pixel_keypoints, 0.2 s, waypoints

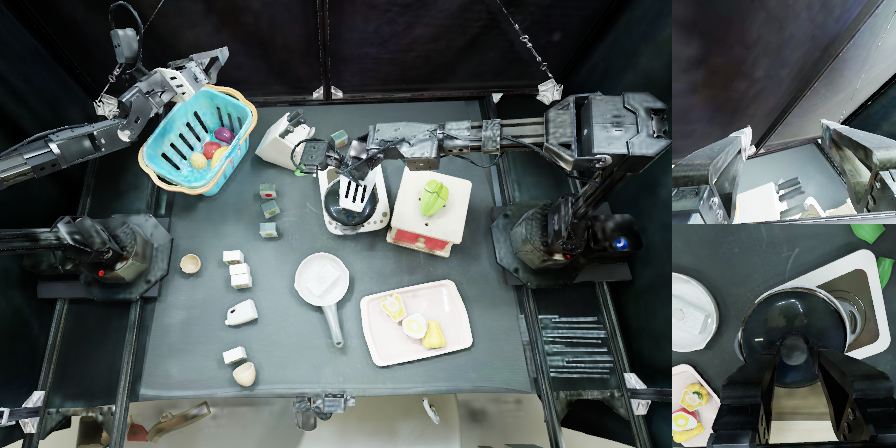R 29 -59 829, -20 31 93, 23 -91 36, 26. L -225 -312 723, 58 -74 33, 66 20 -73, 68. Camera 872, -1 -36 -93

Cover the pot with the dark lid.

R529421500512465506515453495 L332310500
